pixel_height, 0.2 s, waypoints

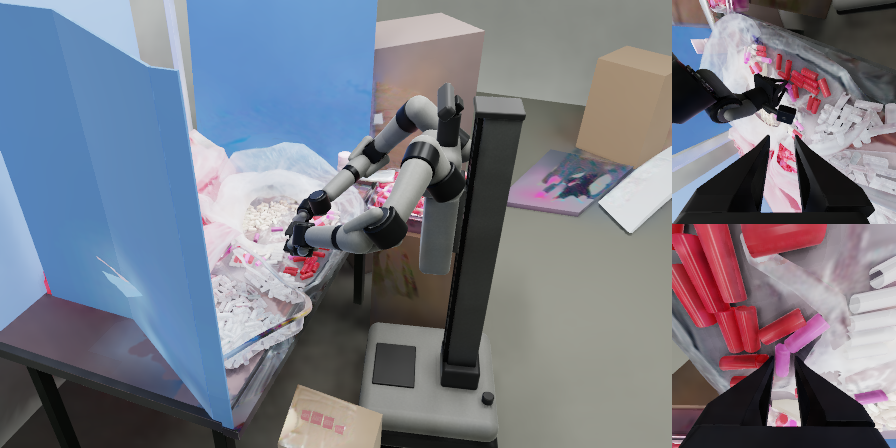R -111 1230 1641, 5 99 11, -93 1 36, 25. L -105 1068 1464, -10 66 75, -9 74 -66, 30. Camera 1246, 0 56 83, 100 0 0

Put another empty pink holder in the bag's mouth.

R303250015501499501501 L302242178500500500501
